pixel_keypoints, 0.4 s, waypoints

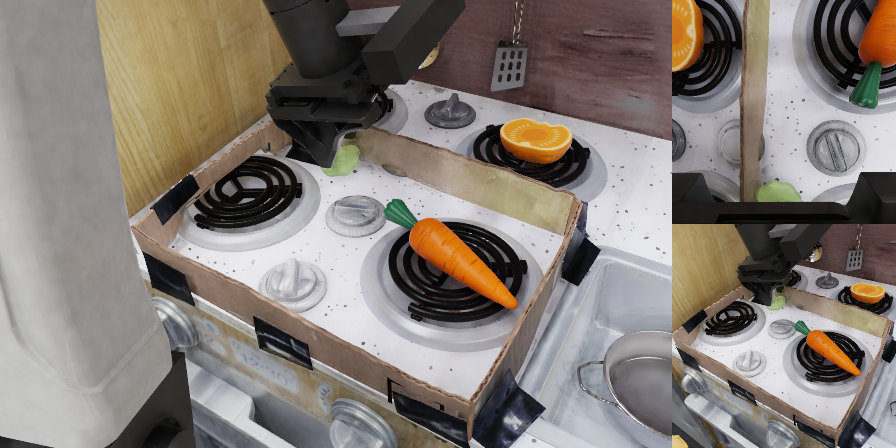R -3 -73 549, 38 69 62, -53 71 -47, 38. Camera 340, -7 -75 -65

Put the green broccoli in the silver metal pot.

R437200497502363483490384516
